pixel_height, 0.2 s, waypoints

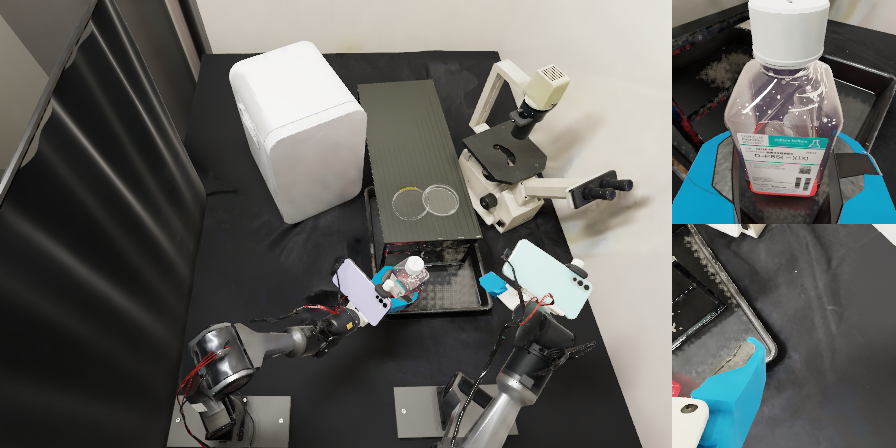R 368 839 323, 23 79 56, 77 21 -61, 61. L 165 967 388, 71 43 57, 62 1 -78, 79. Camera 1052, -1 86 51, 100 1 0

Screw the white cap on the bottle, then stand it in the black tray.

R506288217500501498501 L405284077501501497460
